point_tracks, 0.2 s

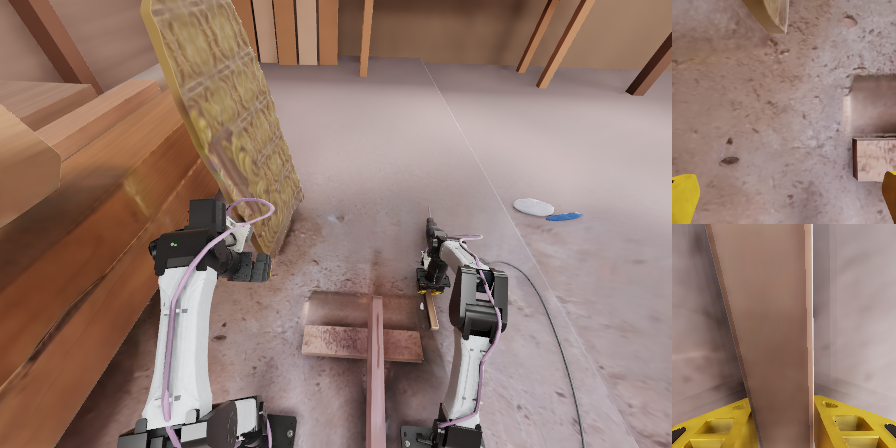R 325 239 922, 0 72 69, 99 8 -8, 26. L -225 107 619, 0 28 96, 100 4 -1, 94. Camera 842, 1 -69 -72
0: (436.0, 270.8, 0.840)
1: (420.5, 290.4, 0.924)
2: (433.5, 291.6, 0.921)
10: (220.5, 261.4, 0.504)
11: (265.7, 269.7, 0.619)
12: (218.2, 267.5, 0.620)

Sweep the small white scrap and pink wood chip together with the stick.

0: (422.9, 269.0, 0.829)
1: (407.5, 287.8, 0.917)
2: (420.6, 289.1, 0.914)
